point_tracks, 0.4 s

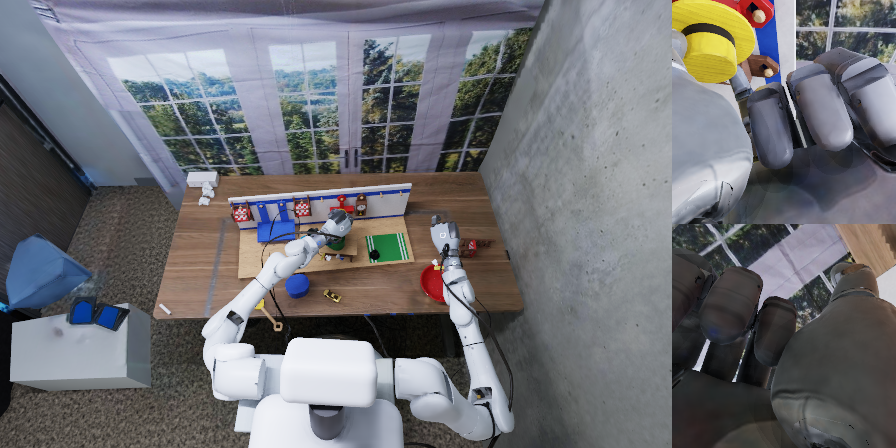R 386 10 1334, 38 -28 88, 7 96 27, 42, tips -59 -132 244, -56 -183 245, -21 -128 155, -1 -126 152, 16 -134 143. L 12 -23 1441, -19 -47 86, 79 -59 -15, 37, tips -74 150 217, -74 197 217, -33 154 119, -11 157 116, 4 170 108. Camera 1381, 0 -55 -83
0: (436.2, 236.9, 1.229)
1: (440.8, 218.7, 1.326)
2: (440.7, 234.8, 1.343)
3: (-0.059, -0.132, 0.244)
4: (-0.056, -0.183, 0.245)
5: (-0.021, -0.128, 0.155)
6: (-0.001, -0.126, 0.152)
7: (0.016, -0.134, 0.143)
10: (345.3, 233.2, 1.337)
11: (344.7, 214.1, 1.436)
12: (333.4, 222.5, 1.445)
13: (-0.074, 0.150, 0.217)
14: (-0.074, 0.197, 0.217)
15: (-0.033, 0.154, 0.119)
16: (-0.011, 0.157, 0.116)
17: (0.004, 0.170, 0.108)

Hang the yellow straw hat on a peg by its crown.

0: (436.3, 236.9, 1.228)
1: (440.8, 218.5, 1.325)
2: (440.8, 235.0, 1.343)
3: (-0.058, -0.133, 0.244)
10: (359.4, 231.7, 1.342)
11: (355.4, 213.9, 1.440)
12: (351.1, 216.5, 1.444)
